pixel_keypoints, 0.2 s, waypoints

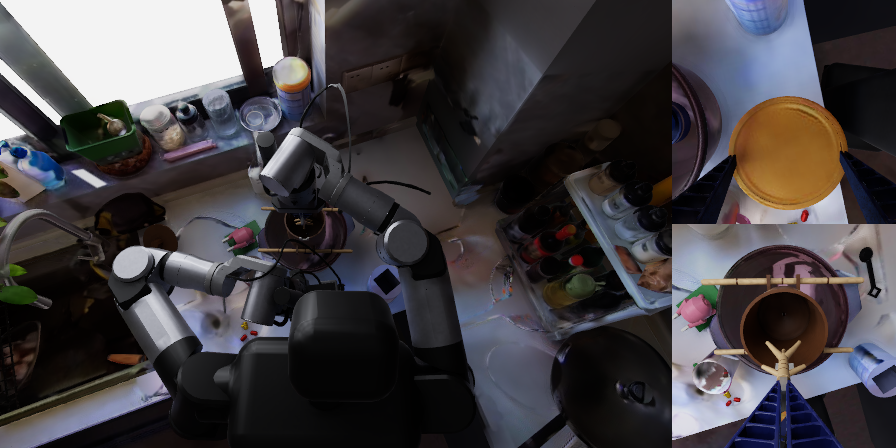R -84 -20 1045, -1 29 96, 100 1 1, 7. L -64 211 1088, 32 26 91, 17 93 -33, 93. Camera 1263, 2 -34 -94

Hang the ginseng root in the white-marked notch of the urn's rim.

R465487549465508544472508544 L456613500478643504473596496
